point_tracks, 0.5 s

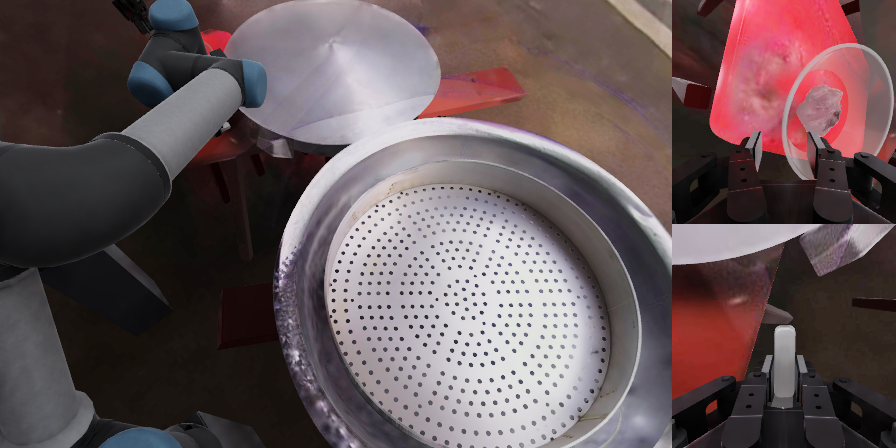R -287 -229 981, 0 48 88, 53 74 -40, 16. L -537 -555 1174, 38 66 65, 72 23 -65, 37. Camera 864, 0 -48 -88
0: (199.5, 87.8, 0.875)
1: (210.9, 121.8, 0.988)
2: (217.3, 131.8, 0.974)
10: (114.4, -17.3, 1.096)
11: (149.6, 26.0, 1.156)
12: (141.0, 27.6, 1.192)

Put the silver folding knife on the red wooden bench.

0: (179.3, 88.3, 0.985)
1: (192.8, 120.9, 1.094)
2: (195.9, 126.0, 1.086)
10: (114.5, -17.5, 1.096)
11: (149.7, 25.9, 1.155)
12: (141.1, 27.5, 1.192)
